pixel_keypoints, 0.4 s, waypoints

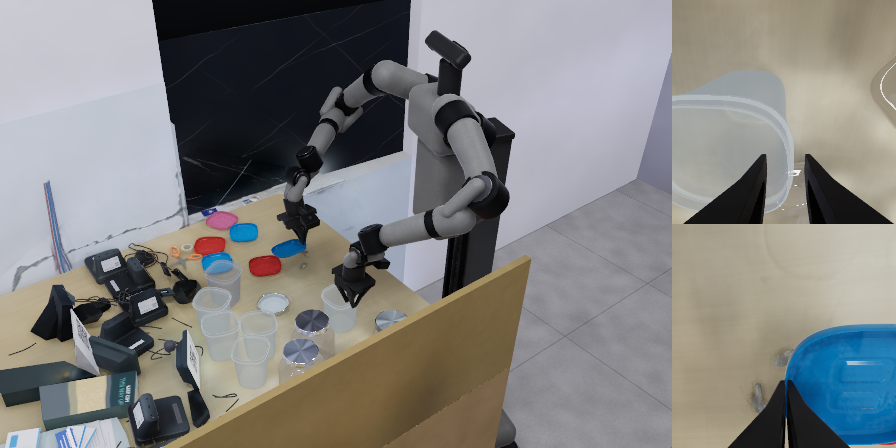R -97 48 2053, 18 90 40, -85 35 -39, 1. L 39 200 1823, -5 80 60, 63 49 -60, 23. Camera 1302, 0 -83 -56

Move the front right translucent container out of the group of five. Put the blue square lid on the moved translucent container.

R455443507477495483474498485 L514540484522601490500569499
